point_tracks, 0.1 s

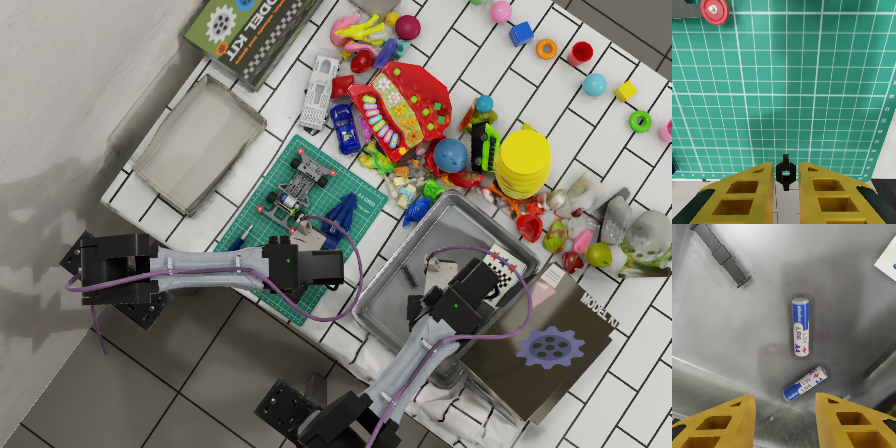R 171 166 1333, 2 15 99, 100 8 -3, 29. L -95 92 1360, -4 12 99, 83 56 -3, 9. Camera 1422, 1 -10 -100
0: (439.9, 315.6, 1.214)
1: (417.9, 316.1, 1.334)
2: (445.6, 318.3, 1.332)
10: (282.1, 271.2, 1.241)
11: (290.5, 279.1, 1.360)
12: (277.2, 270.2, 1.361)

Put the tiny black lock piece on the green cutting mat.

0: (451.7, 313.0, 1.219)
1: (426.6, 310.7, 1.338)
2: (454.7, 311.7, 1.338)
10: (299.0, 284.0, 1.240)
11: (306.2, 288.3, 1.358)
12: (297.2, 282.0, 1.359)
